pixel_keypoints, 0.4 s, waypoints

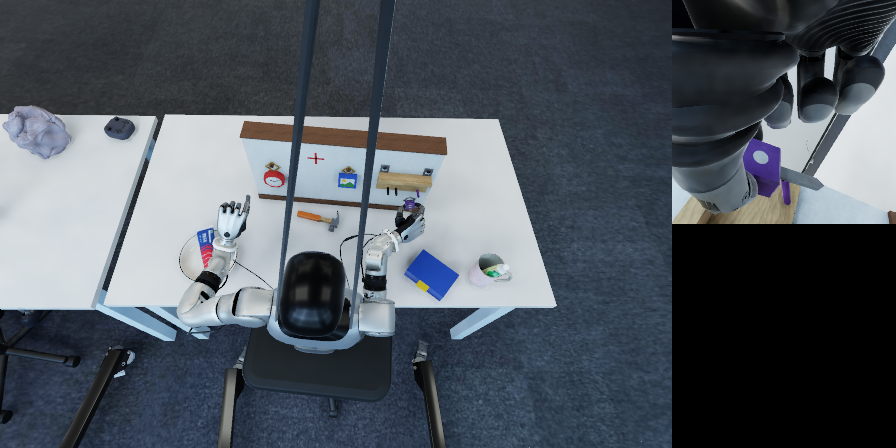R 221 -54 1035, -4 -94 33, 97 -11 -20, 27, tips -40 74 129, -38 114 129, -32 75 77, -47 78 73, -57 81 60. L -254 -62 985, 42 -69 59, 25 -54 -81, 34, tips 13 74 132, 10 121 131, 14 81 76, 29 84 75, 42 84 66. Camera 1057, 2 -48 -88

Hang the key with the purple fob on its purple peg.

R579529539574478549581478556t500499500i500500500 L386512500412458496411477503t500501500i500500500
